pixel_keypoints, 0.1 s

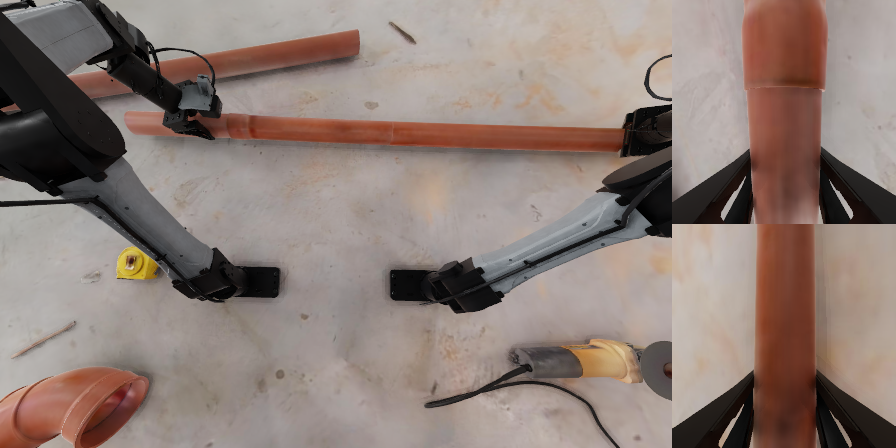R 730 -210 545, 47 -10 88, -1 99 12, 52. L -323 -252 561, 33 18 93, -4 98 -18, 53. Camera 549, -1 -16 -99

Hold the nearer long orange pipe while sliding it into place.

R819359524778372530777390519 L339311533386368525388351513
